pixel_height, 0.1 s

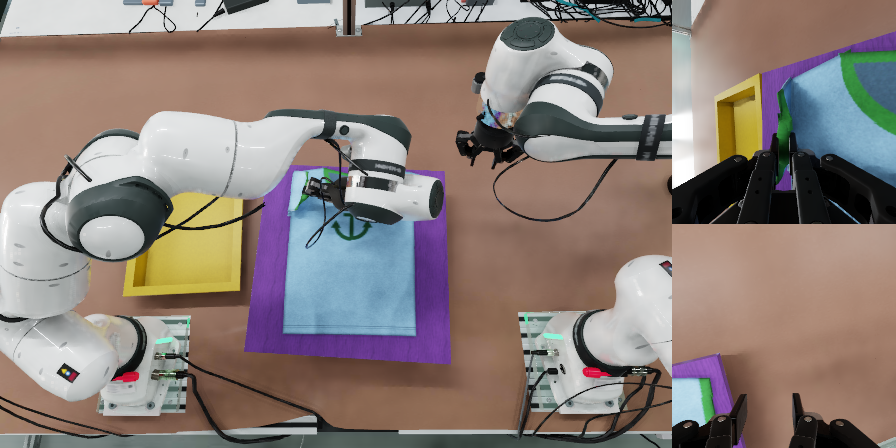R 310 819 424, 14 99 -4, 95 -14 -27, 43. L -88 880 385, -71 63 33, 65 76 -5, 12. Camera 1043, -3 95 32, 100 3 0

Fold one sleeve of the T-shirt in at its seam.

R483162224500500500499 L308191165500500500489
